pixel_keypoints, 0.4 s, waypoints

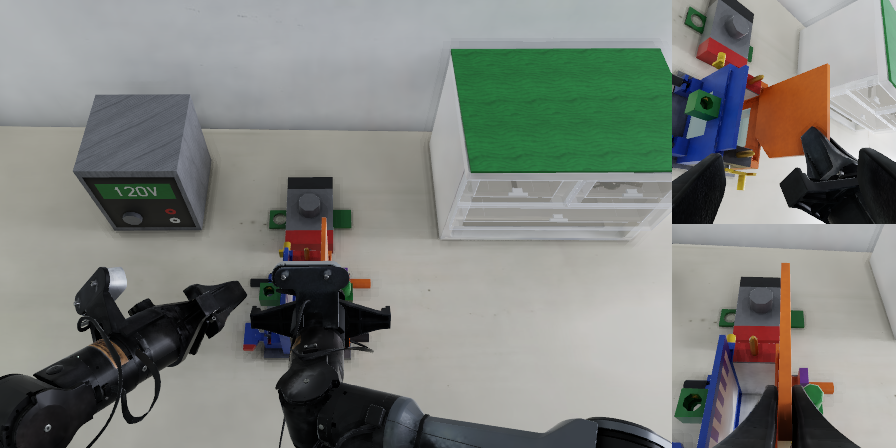R -17 82 705, 2 -41 91, 100 0 -2, 6. L -139 94 617, 53 -29 80, 65 -47 -60, 72. Camera 865, 0 -51 -86

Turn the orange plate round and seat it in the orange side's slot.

R520641394498565413514560415 L287734467400629458356631457
